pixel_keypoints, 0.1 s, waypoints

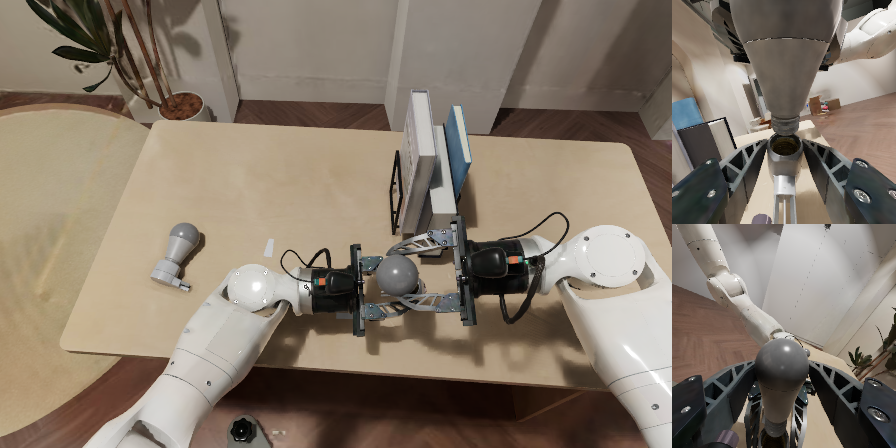R 86 72 602, -97 10 21, -5 -97 23, 58. L 122 104 700, 100 -2 -3, 1 95 -31, 39. Camera 770, 0 -56 -83

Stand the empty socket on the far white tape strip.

R651567499563596509562556494 L501597501575604510573587493
